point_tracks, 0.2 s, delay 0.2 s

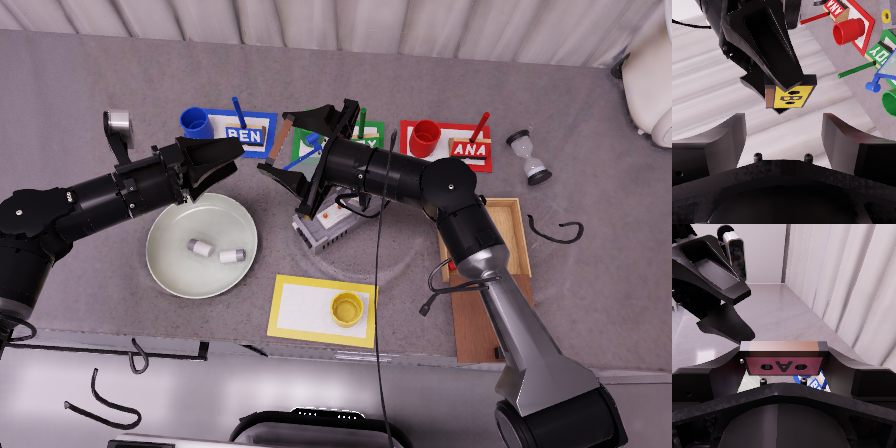R -72 -104 564, -90 -30 32, 38 -90 23, 72. L -134 -83 539, 84 -39 38, -33 19 92, 61. Camera 762, 1 -35 -94
0: (365.2, 168.4, 0.526)
1: (266.3, 175.6, 0.554)
2: (294.8, 115.6, 0.575)
10: (131.2, 192.7, 0.493)
11: (225.9, 168.0, 0.576)
12: (232.4, 146.3, 0.501)

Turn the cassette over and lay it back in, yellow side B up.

0: (358.7, 171.3, 0.523)
1: (263.6, 164.8, 0.547)
2: (279.8, 131.6, 0.563)
10: (131.3, 192.9, 0.493)
11: (225.9, 167.9, 0.576)
12: (232.4, 146.5, 0.501)
